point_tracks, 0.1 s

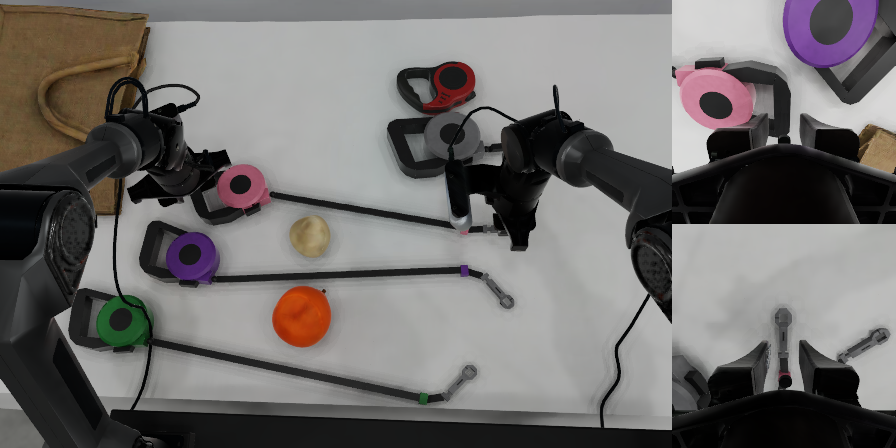R 244 -7 875, 8 40 91, -3 92 -40, 29. L -219 -52 911, -3 21 98, -92 39 -11, 32. Camera 864, -7 -38 -92
0: (520.9, 180.8, 0.765)
1: (503.3, 203.9, 0.885)
2: (506.0, 235.1, 0.865)
10: (171.7, 165.3, 0.794)
11: (174.4, 196.2, 0.909)
12: (206.7, 183.1, 0.914)

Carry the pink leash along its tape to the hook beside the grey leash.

0: (519.8, 183.0, 0.769)
1: (502.3, 206.1, 0.889)
2: (504.7, 237.5, 0.868)
10: (171.6, 165.4, 0.793)
11: (174.8, 195.2, 0.908)
12: (206.4, 182.4, 0.914)
